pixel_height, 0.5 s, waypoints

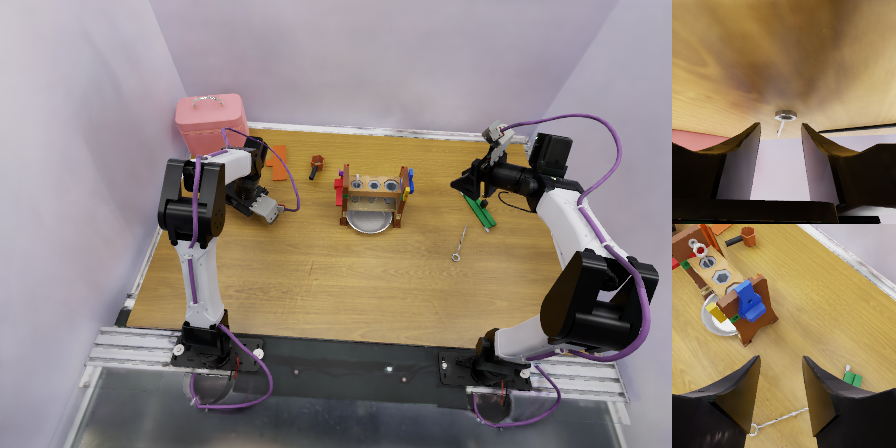R 311 638 550, -66 38 65, 70 1 72, 44. L -290 823 623, -31 93 18, -47 1 -88, 42. Camera 843, 1 84 54, 100 -2 0

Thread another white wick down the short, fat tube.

R461177204500500500501 L233200011499502500458
